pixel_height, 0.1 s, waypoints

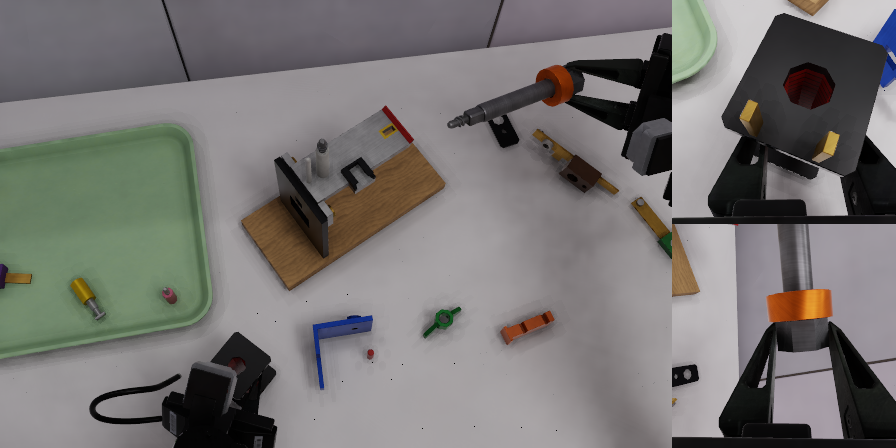R 240 686 418, -91 18 36, 4 -86 51, 31. L -105 874 156, 22 50 84, 97 0 -26, 34. Camera 912, 0 93 36, 100 0 0

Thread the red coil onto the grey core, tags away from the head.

R531110227497502511469 L234369083500500500466
